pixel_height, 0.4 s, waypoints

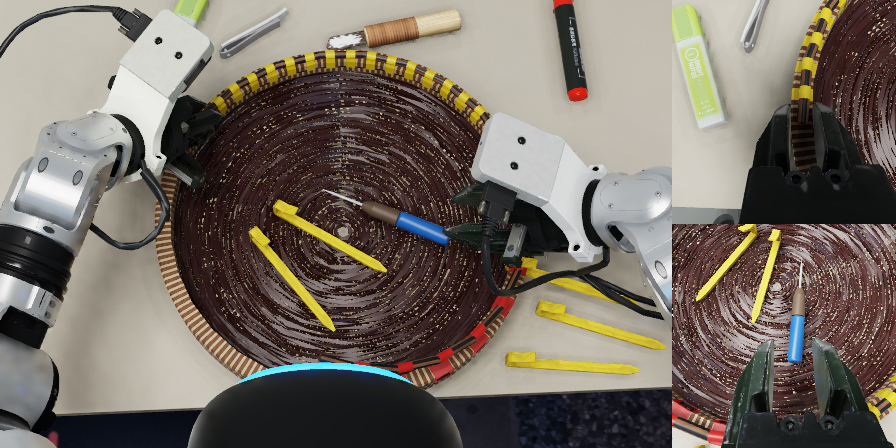R 94 785 310, -76 61 22, 30 3 95, 25. L -121 817 420, 45 67 59, 79 0 -61, 14. Camera 864, -1 93 36, 100 1 0

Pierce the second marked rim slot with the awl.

R437208067499504494501 L205117046499498499486
